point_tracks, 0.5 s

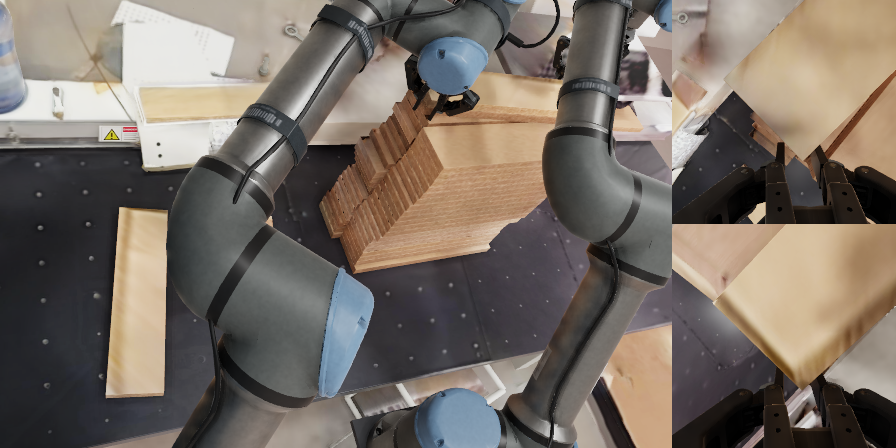R 469 -283 1188, -37 60 71, -81 -58 7, 27. L 158 -204 1001, -18 36 92, 82 58 -6, 26. Camera 1007, 32 -54 -78
0: (601.3, 40.6, 1.102)
1: (570.6, 94.6, 1.186)
2: (551.8, 82.0, 1.189)
10: (451.2, 66.2, 0.891)
11: (436.9, 115.4, 0.999)
12: (415.1, 100.6, 1.002)

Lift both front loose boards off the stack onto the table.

0: (601.0, 39.8, 1.099)
1: (570.1, 93.9, 1.183)
2: (551.3, 81.2, 1.187)
10: (451.4, 66.8, 0.894)
11: (437.2, 116.2, 1.002)
12: (415.5, 101.2, 1.006)
